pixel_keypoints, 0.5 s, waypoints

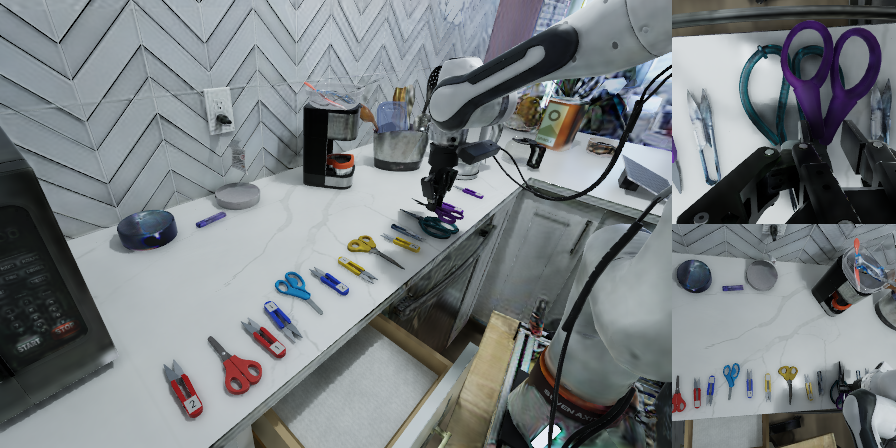R 262 -49 858, -2 88 47, -74 31 -60, 28. Camera 478, 5 -84 -53

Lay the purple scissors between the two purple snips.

R628391658622447640619450661
